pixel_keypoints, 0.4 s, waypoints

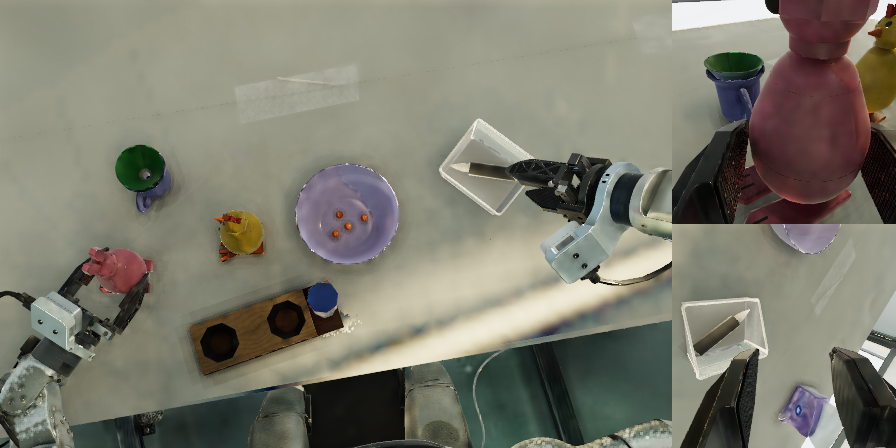R 203 -45 670, -60 -17 78, -63 -50 -59, 40. L -253 55 750, 51 -80 32, 86 50 -12, 54. Camera 822, 0 -22 -98

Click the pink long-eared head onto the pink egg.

R798461500703461502675412498 L225711521299594528277574521
